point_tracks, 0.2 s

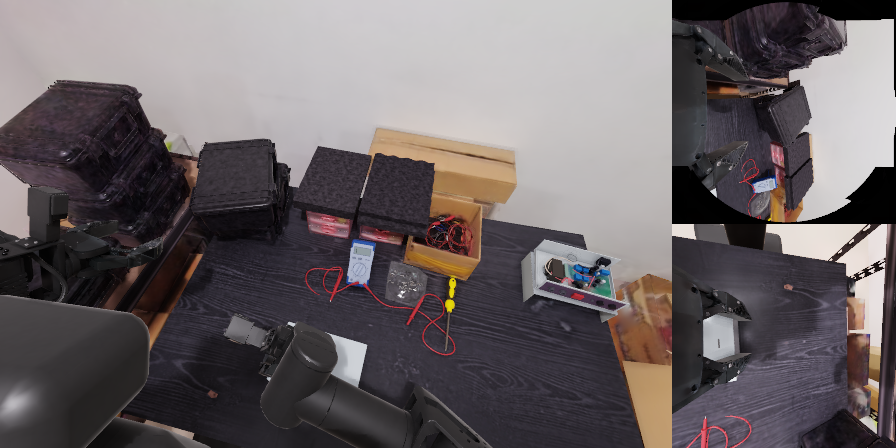R -159 312 777, -36 39 85, 32 -81 50, 65. L -396 16 651, 28 -27 92, 93 30 -20, 108. Camera 861, 0 -59 -81
0: (282.3, 346.6, 0.675)
1: (264.9, 366.5, 0.756)
2: (279.2, 332.4, 0.798)
10: (88.6, 252.3, 0.541)
11: (172.1, 241.2, 0.638)
12: (122.2, 222.6, 0.663)

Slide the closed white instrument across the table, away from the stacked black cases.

0: (301.9, 359.0, 0.664)
1: (282.2, 377.3, 0.746)
2: (295.6, 342.5, 0.787)
